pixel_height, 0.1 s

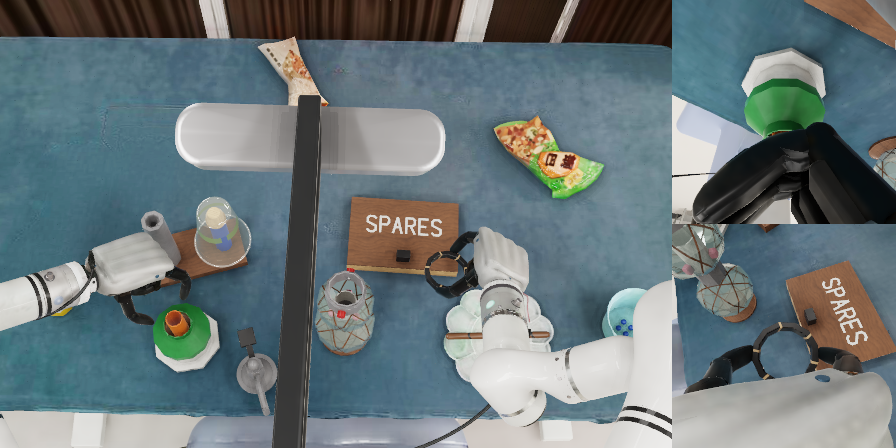R 169 1095 420, -62 78 13, 34 12 93, 65, tips -1 89 131, -12 145 148, -18 70 92, -34 75 80, -51 77 69. L -252 1092 363, 32 87 -38, 77 0 64, 50, tips 0 91 126, 16 135 147, 20 69 88, 37 74 78, 53 77 69. Camera 1209, 0 91 42, 100 0 0

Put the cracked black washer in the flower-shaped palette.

R457283082501513498484 L165308116500500500507t500500500i500500500
